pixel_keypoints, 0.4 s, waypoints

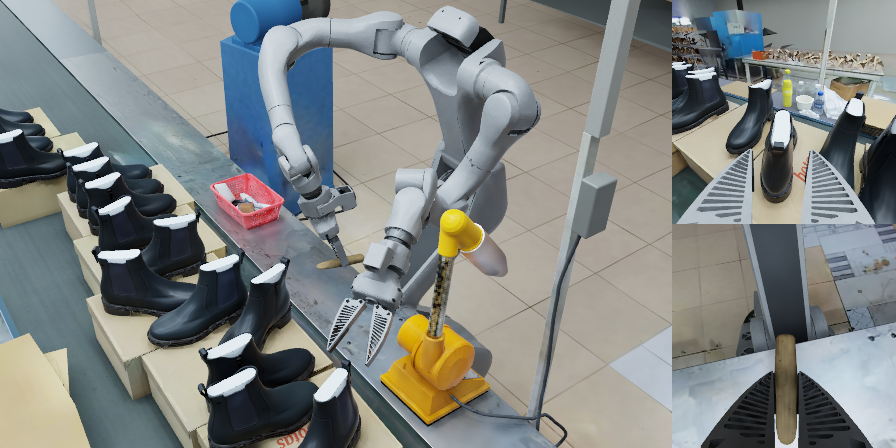R 15 91 2044, 31 72 63, 36 52 -77, 29. L 28 247 1446, -39 83 -39, -89 -25 37, 70. Camera 1312, 0 -83 -56

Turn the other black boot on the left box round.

R484493507495534505501545509 L537610500492679501536702500
